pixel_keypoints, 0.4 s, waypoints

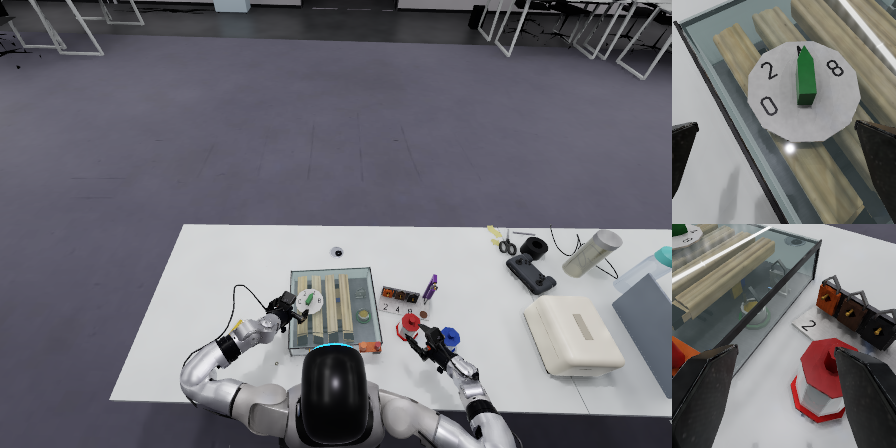R 231 317 882, -51 -33 79, 84 -41 36, 49. L -130 259 955, 33 -11 94, 89 37 -27, 84. Camera 1027, 2 -65 -76

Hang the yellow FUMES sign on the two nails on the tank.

R610702500568671498587650502 L394654499428665496401639502
